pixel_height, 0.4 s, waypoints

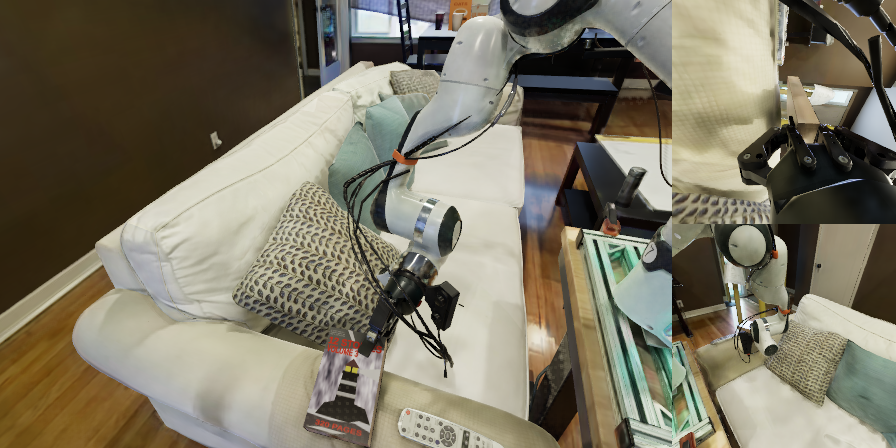R 31 565 391, -56 21 -80, -8 -98 -21, 30. Camera 961, -2 58 82, 100 4 0

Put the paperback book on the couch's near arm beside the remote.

R365359379496497503470
